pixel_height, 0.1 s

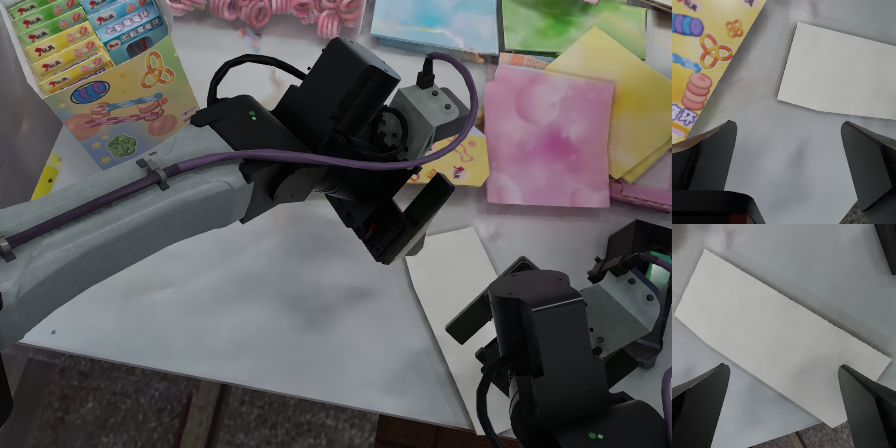R 179 622 130, 25 77 58, 74 24 -63, 87. L 63 602 265, 65 74 16, 47 -23 -85, 87. Camera 697, 0 92 39, 100 0 0

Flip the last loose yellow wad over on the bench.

R519358084507518499500 L420225077500516497500
